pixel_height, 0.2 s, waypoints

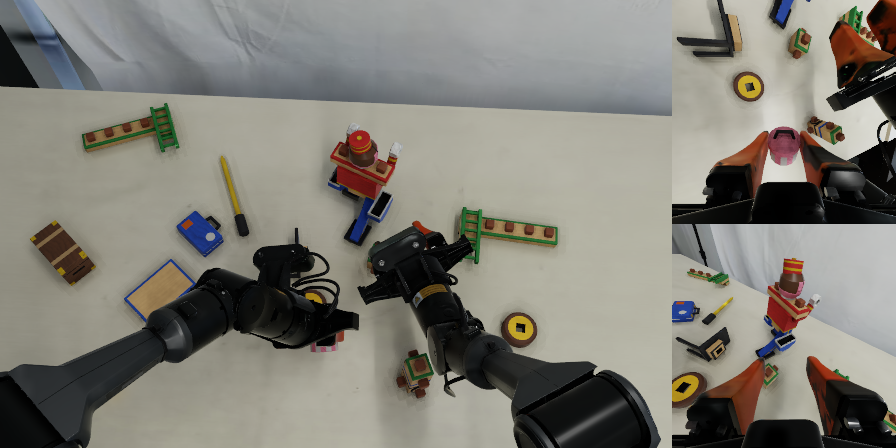R 92 872 422, -23 47 85, 89 -25 38, 56. L -19 885 288, 43 90 12, 90 -42 -10, 40. Camera 989, 0 89 46, 100 0 0

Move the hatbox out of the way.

R415242110500514509501 L329297119513494491460
